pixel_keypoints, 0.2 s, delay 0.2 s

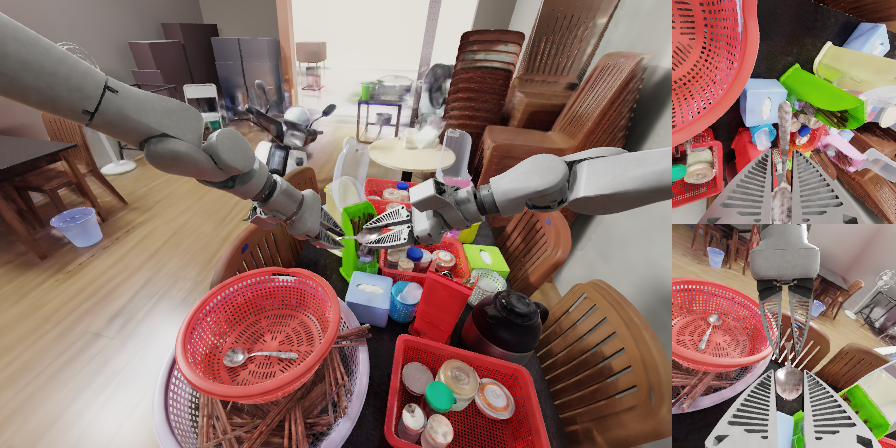R 81 27 638, -76 28 59, 7 -87 49, 35. L 7 38 662, 56 41 71, 4 -88 48, 25. Base. Camera 746, 1 -81 -58

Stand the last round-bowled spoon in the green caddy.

R590493487541521502541509476 L465485469498504475498534469 B500500500
